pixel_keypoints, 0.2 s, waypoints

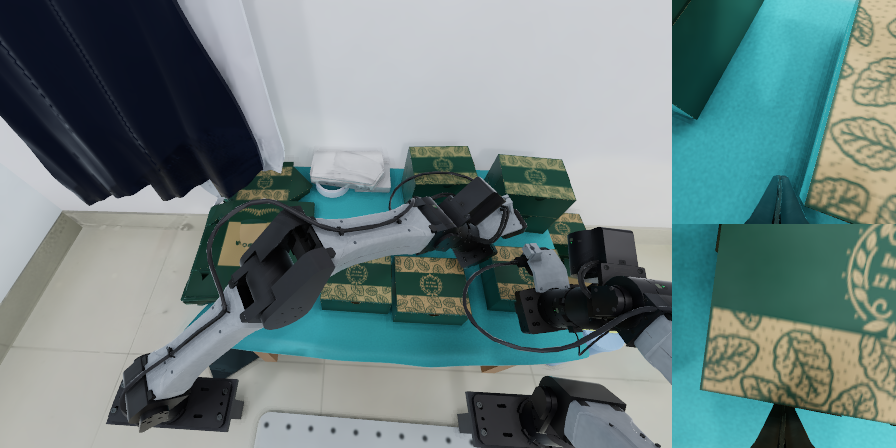R 338 156 562, -4 28 96, 99 -9 7, 0. L 309 45 652, 70 22 69, 24 83 -50, 0. Camera 623, -3 -55 -83

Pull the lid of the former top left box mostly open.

R738619480680618487692617487 L624518490650540489646528490
